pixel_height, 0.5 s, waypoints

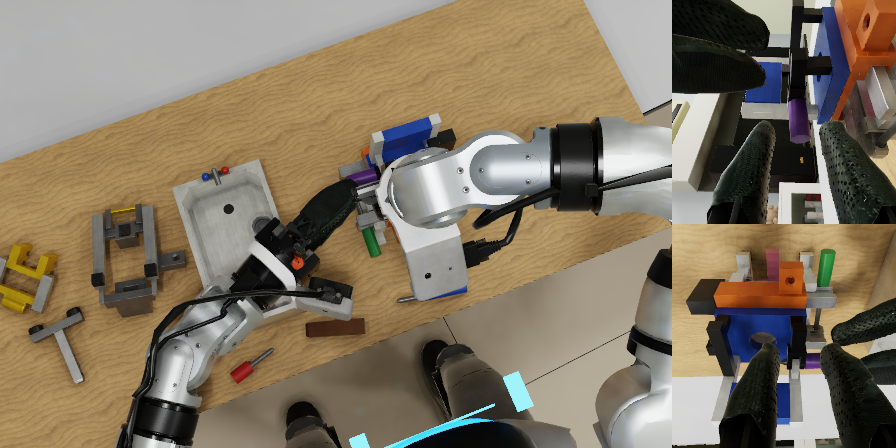R 59 762 232, -7 97 25, -95 1 -32, 24. L 8 793 243, 69 -1 73, 0 100 2, 26. Camera 951, 0 97 26, 100 0 0

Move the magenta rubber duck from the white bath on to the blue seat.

R399197194500500499501 L269222184464465460501
